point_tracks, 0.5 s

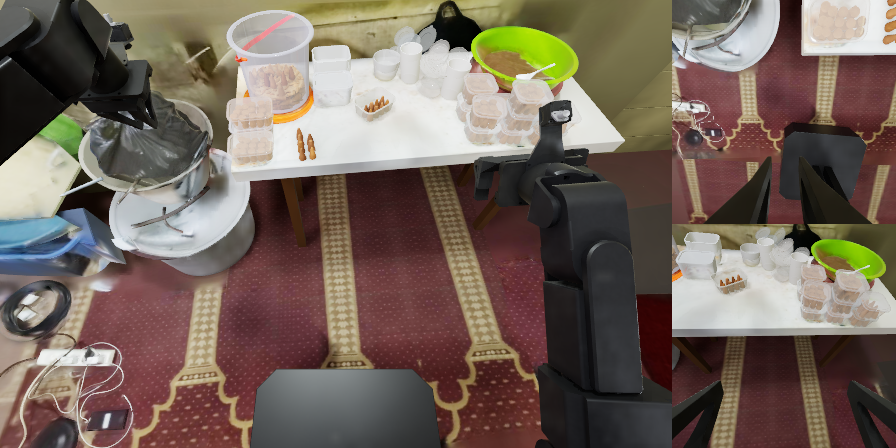R 284 -99 487, 6 -48 87, 99 -7 -10, 99. L -320 -172 502, -1 35 93, 100 -8 4, 21. Base. Camera 623, 0 -50 -87
0: (552.4, 191.8, 0.383)
1: (472.2, 166.5, 0.494)
2: (549.1, 160.0, 0.481)
10: (91.6, 59.6, 0.390)
11: (158.0, 120.8, 0.503)
12: (133.1, 122.4, 0.501)
base: (0.000, 0.000, 0.000)

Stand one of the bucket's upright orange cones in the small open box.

0: (552.4, 191.6, 0.383)
1: (472.3, 166.3, 0.494)
2: (549.1, 159.8, 0.481)
10: (91.6, 59.5, 0.390)
11: (157.8, 120.9, 0.503)
12: (133.2, 122.4, 0.501)
base: (0.025, -0.004, -0.007)
